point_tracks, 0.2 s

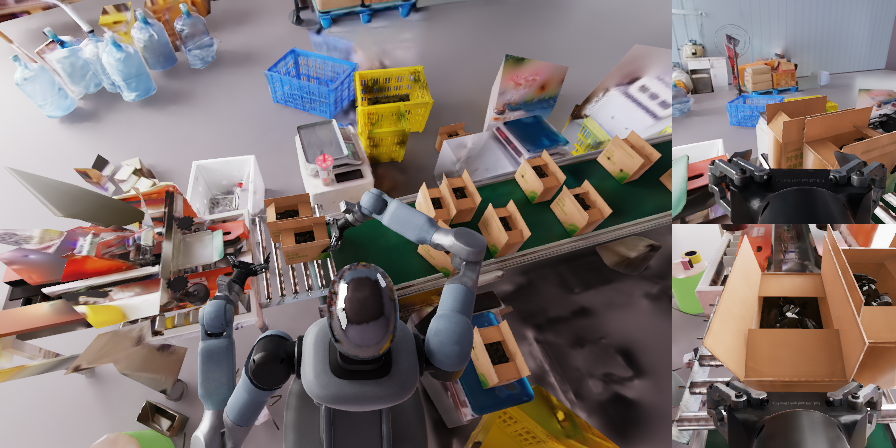R -66 70 1428, -68 49 54, -17 -83 54, 103. L -283 87 1278, 24 -63 74, 97 21 -14, 104. Camera 1466, -3 -54 -84
0: (340.2, 226.8, 1.363)
1: (321.9, 254.9, 1.395)
2: (317.4, 228.6, 1.461)
10: (242.3, 273.0, 1.189)
11: (273.2, 252.1, 1.269)
12: (240.7, 244.6, 1.286)

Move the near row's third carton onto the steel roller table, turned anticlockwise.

0: (344.9, 223.6, 1.349)
1: (326.3, 252.1, 1.381)
2: (321.5, 225.6, 1.447)
